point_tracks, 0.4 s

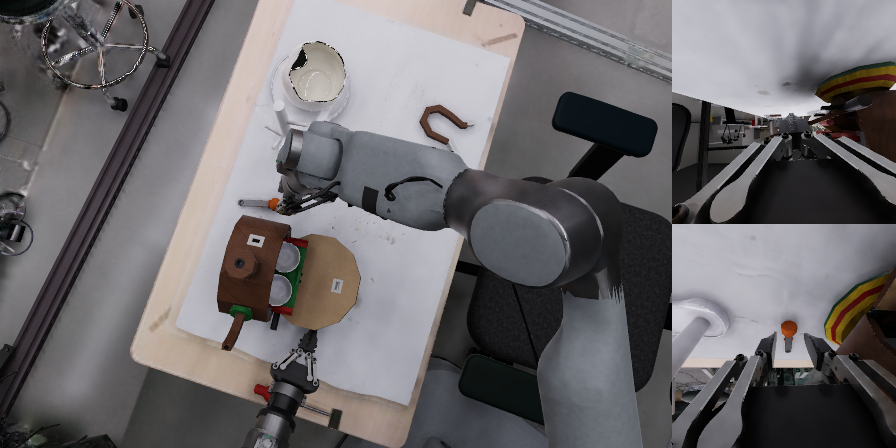R -114 -48 1002, -36 19 91, -9 97 -24, 41. L -41 200 949, 33 -74 58, -93 -38 5, 0. Camera 1037, 1 -13 -99
0: (296.7, 184.6, 0.893)
1: (281.5, 186.1, 1.010)
2: (277.9, 214.8, 0.995)
10: (290.7, 386.5, 0.879)
11: (310.0, 326.2, 0.949)
12: (319.6, 330.2, 0.948)

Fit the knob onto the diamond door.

0: (296.8, 184.6, 0.893)
1: (281.6, 185.9, 1.010)
2: (278.0, 215.1, 0.995)
10: (285.8, 387.8, 0.851)
11: (306.2, 325.3, 0.921)
12: (316.1, 329.5, 0.920)
